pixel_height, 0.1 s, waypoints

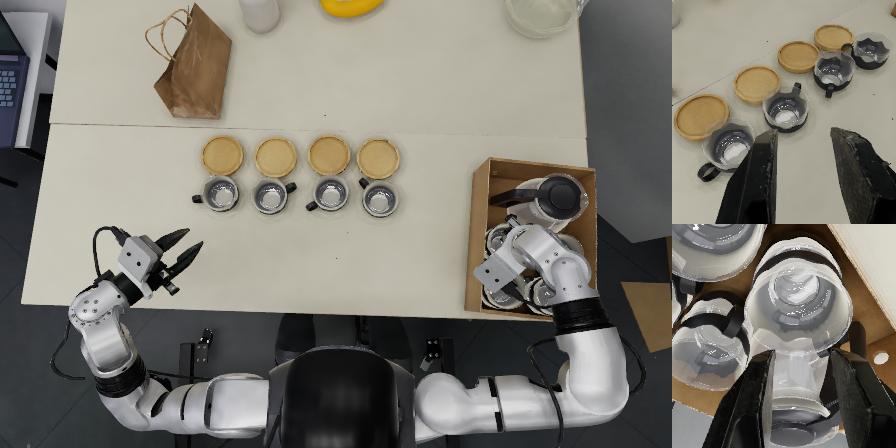R 306 753 102, 20 96 17, -70 2 72, 26. L -247 683 97, 60 43 67, 75 -1 -66, 26. Camera 896, -1 98 18, 100 1 0

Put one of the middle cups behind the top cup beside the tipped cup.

R525248141502511499502 L191240212500500500501
